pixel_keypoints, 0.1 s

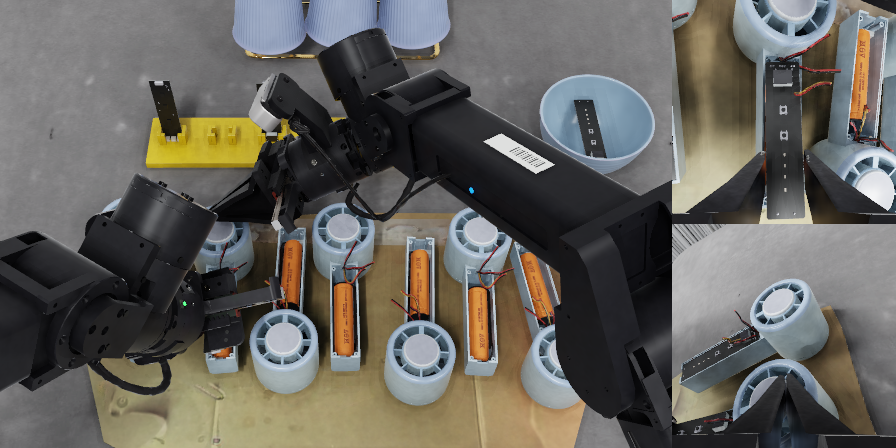R -106 -13 766, -88 38 28, 6 -49 87, 0. L -107 85 708, 22 16 96, 96 -23 -18, 20. Camera 700, 0 -55 -83

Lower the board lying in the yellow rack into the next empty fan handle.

R501409507390493512394478512 L315635503389639505359649501
